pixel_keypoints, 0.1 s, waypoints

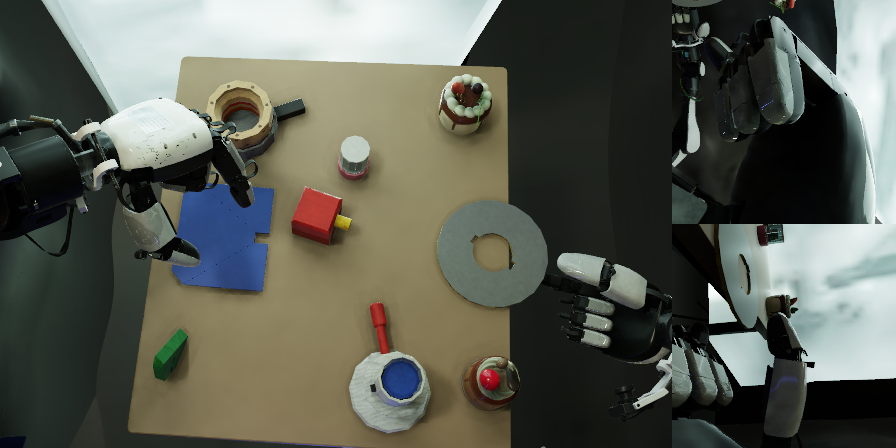R 272 63 910, -52 -81 25, 2 -31 -95, 62, tips 41 117 68, 45 29 75, 22 75 5, 35 74 -9, 46 75 -28. L -124 0 762, 70 69 20, 63 -72 28, 63, tips 36 -119 75, 39 -30 78, 22 -73 14, 36 -74 -2, 50 -73 -16. Camera 870, 3 -31 -95

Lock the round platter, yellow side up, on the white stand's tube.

R774697502709579486722564518t501496500i500504499 L294376500409455500352547498t500502500i500498500
